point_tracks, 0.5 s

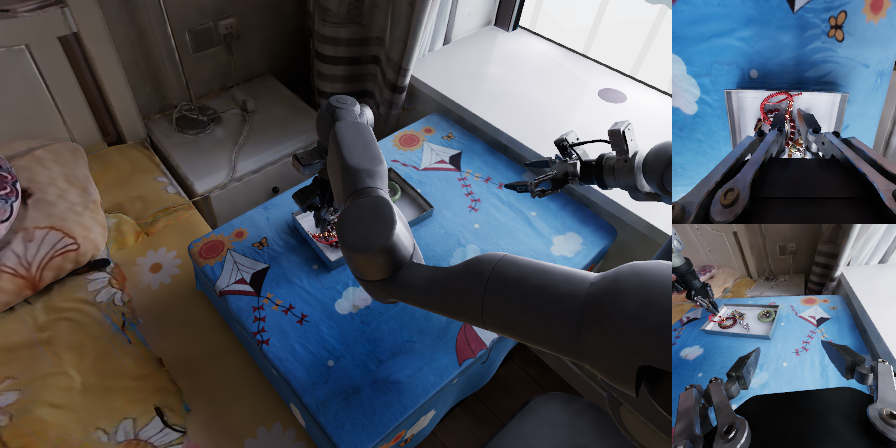R 387 -104 1055, -62 -3 79, 66 -56 50, 88. L -36 9 1132, -16 67 73, -56 -67 49, 19. Camera 904, 0 -66 -75
0: (572.1, 172.7, 0.961)
1: (504.0, 188.7, 1.028)
2: (528.3, 162.9, 1.082)
10: (327.9, 190.3, 1.045)
11: (315.8, 222.2, 1.141)
12: (325.0, 233.4, 1.123)

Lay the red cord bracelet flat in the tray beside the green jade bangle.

10: (327.3, 194.2, 1.054)
11: (315.7, 225.7, 1.151)
12: (324.9, 237.1, 1.131)
